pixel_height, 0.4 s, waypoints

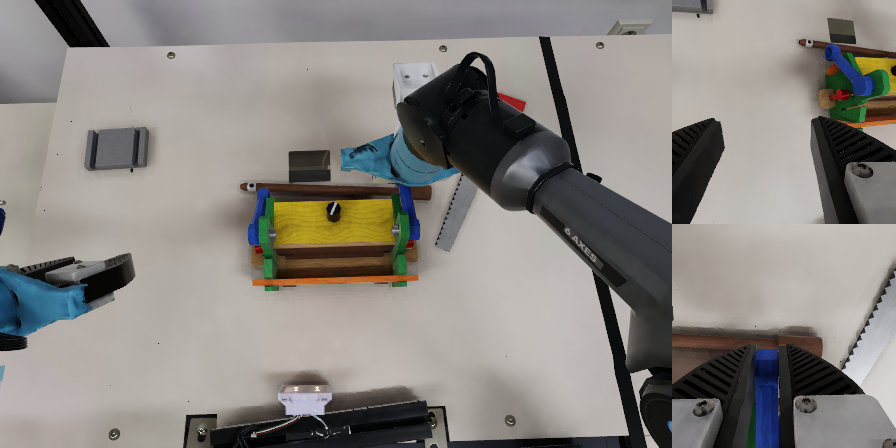R 89 553 268, -1 97 26, 100 0 3, 14. L -239 455 118, 31 79 52, 94 -33 -6, 60. Camera 619, 0 94 34, 100 0 0

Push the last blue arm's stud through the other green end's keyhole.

R406186052481500499486 L094268164500500500501
